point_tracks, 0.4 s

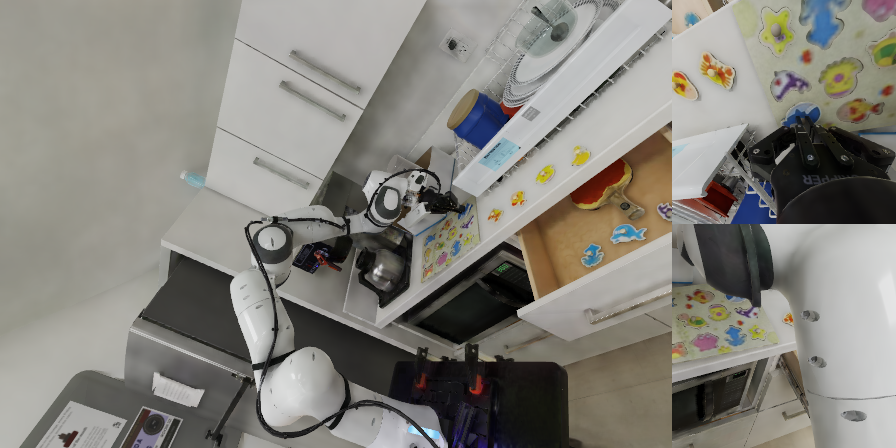R 427 -51 1121, 95 27 14, -24 37 90, 12. Camera 567, -89 -43 -16
0: (428.2, 199.3, 1.104)
1: (462.8, 207.3, 1.106)
2: (457.4, 211.1, 1.135)

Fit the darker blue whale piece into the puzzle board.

0: (427.9, 199.1, 1.104)
1: (463.7, 206.1, 1.100)
2: (455.9, 211.6, 1.142)
